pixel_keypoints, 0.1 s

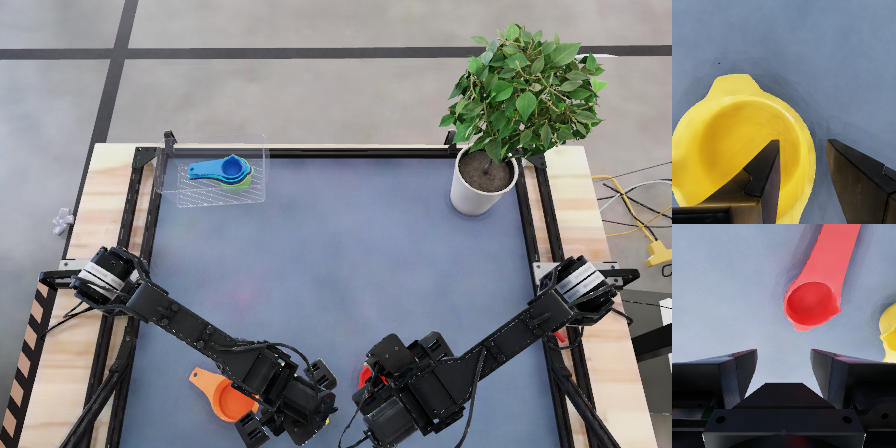R 97 260 901, -26 1 97, -80 56 -22, 48. L -72 361 914, 19 64 74, -80 54 -26, 24. Camera 1027, 1 -42 -91

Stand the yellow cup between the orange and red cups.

R579741500567692501537729499 L443750485450800485472775487
